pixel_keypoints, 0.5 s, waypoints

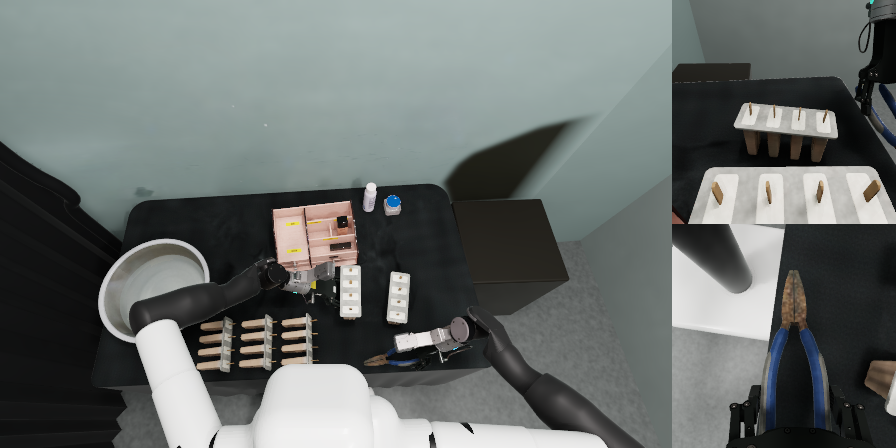R 220 380 1072, -42 50 76, -17 -86 47, 65. L 30 219 1147, 83 27 48, -2 88 -48, 62. Camera 1227, 0 -47 -88

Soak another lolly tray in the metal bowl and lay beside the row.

R599677500577711503570673498 L413590424452593455447575438
